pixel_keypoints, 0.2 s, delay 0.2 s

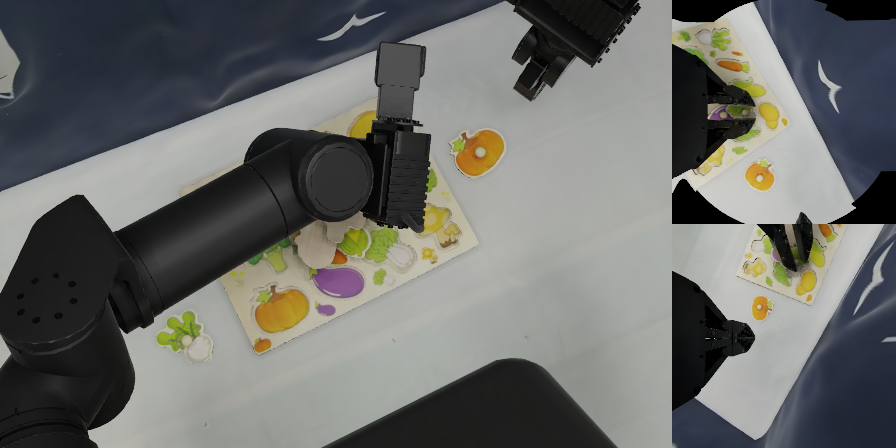R 229 -165 1076, 0 21 98, 63 -76 17, 0. L 39 -79 1101, -7 -13 99, 99 9 8, 25. Camera 1088, 0 -22 -98

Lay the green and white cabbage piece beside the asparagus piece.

R719226500 L545413500541403499524400501
